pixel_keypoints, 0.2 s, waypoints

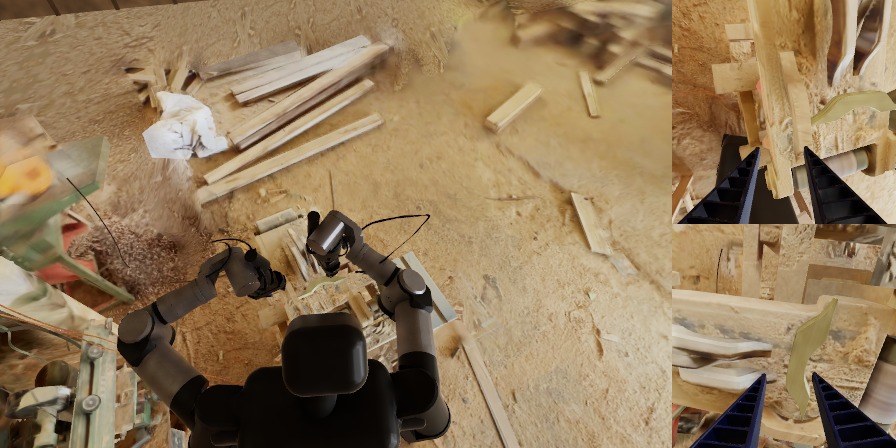R -41 156 1283, -2 44 90, 57 75 -35, 46. L -194 221 1216, 19 32 93, 90 -43 -4, 43. Camera 1228, -2 -56 -83

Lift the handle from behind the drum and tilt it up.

R485547506482557506492585496 L419600492445599488432608495
